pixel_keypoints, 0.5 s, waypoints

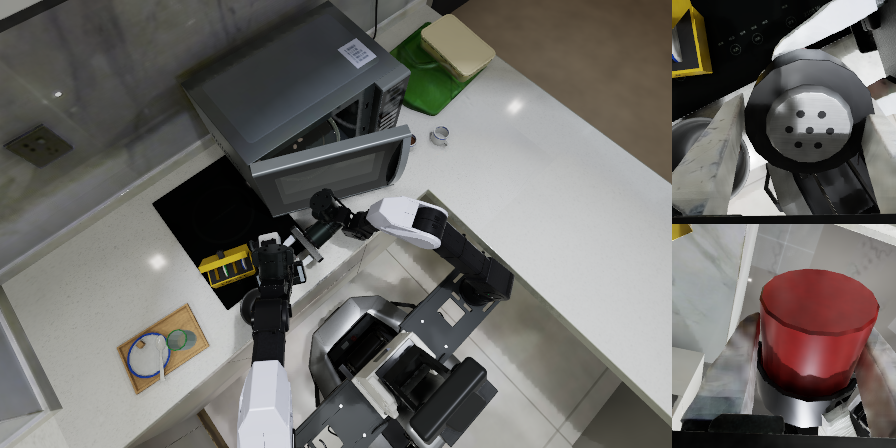R -126 100 831, -74 67 -5, 67 74 -2, 56. L -128 101 790, -6 -23 97, 98 -22 1, 66. Camera 926, 0 -34 -94

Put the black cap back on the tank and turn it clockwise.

R485511500447550498455566500 L440594503457562502439563503
